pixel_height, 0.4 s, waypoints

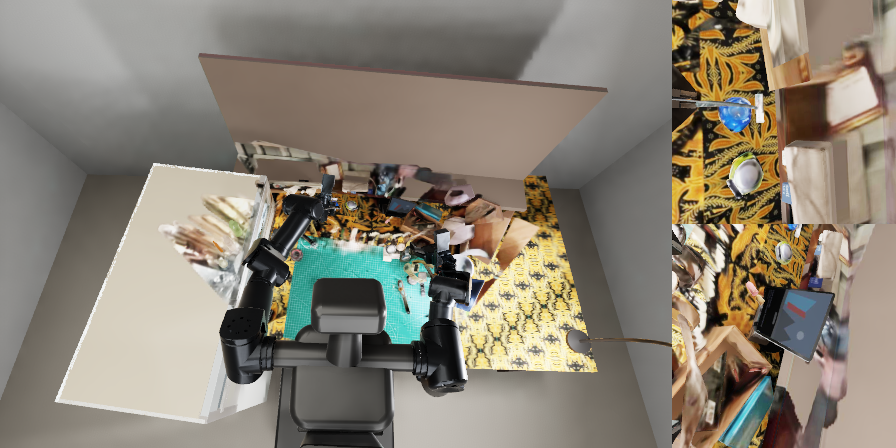R 357 1248 497, -22 58 78, 97 2 25, 107. L -20 1289 661, 9 88 47, 98 0 -20, 2. Camera 1405, 1 91 41, 100 -1 0

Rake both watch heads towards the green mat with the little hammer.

L330217117496494500498
